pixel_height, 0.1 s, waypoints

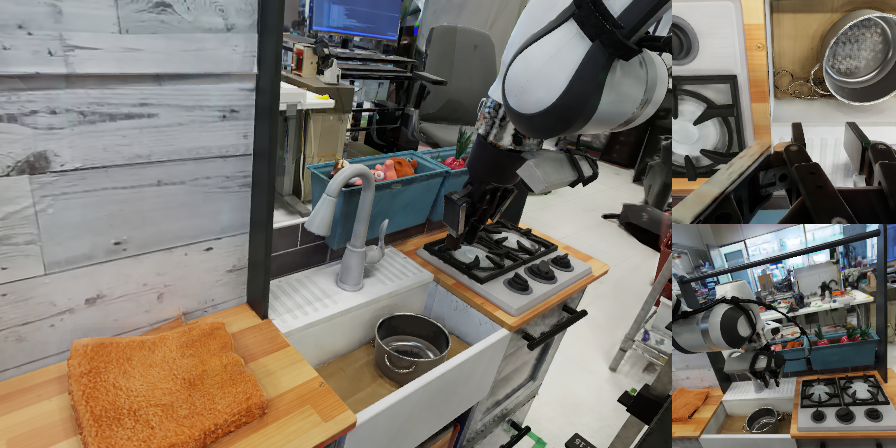R 235 292 589, -7 99 12, -80 2 -60, 36. Camera 519, 6 44 89, 99 -13 0

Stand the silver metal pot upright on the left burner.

R453282160484529498495
